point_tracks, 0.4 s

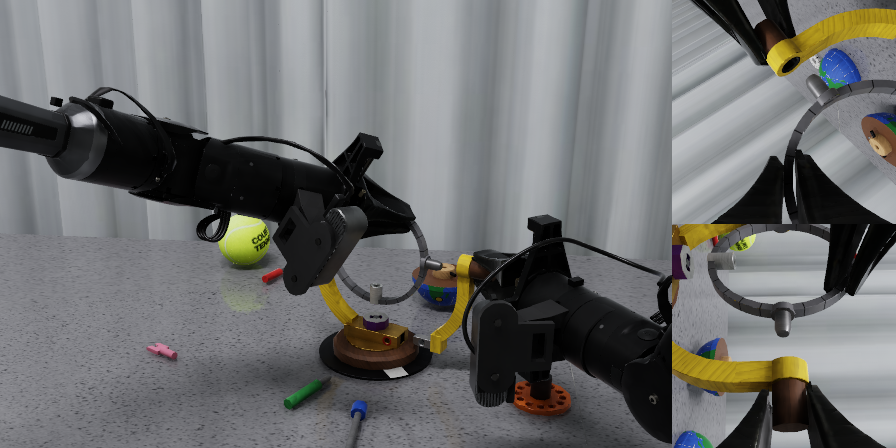R 141 44 742, -41 -30 86, -2 -94 -33, 17. L 59 -7 761, 87 18 46, -45 69 57, 6. Camera 391, 0 -95 -32
0: (576.9, 324.7, 0.639)
1: (489.0, 290.0, 0.748)
2: (490.8, 253.0, 0.736)
10: (284.3, 191.8, 0.705)
11: (392.3, 226.4, 0.769)
12: (406.1, 207.1, 0.754)

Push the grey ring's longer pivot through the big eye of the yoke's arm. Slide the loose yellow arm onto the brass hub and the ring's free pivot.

0: (571.1, 329.4, 0.639)
1: (483.1, 284.5, 0.745)
2: (484.2, 264.4, 0.738)
10: (284.3, 191.8, 0.705)
11: (393.8, 224.3, 0.767)
12: (404.5, 209.3, 0.755)
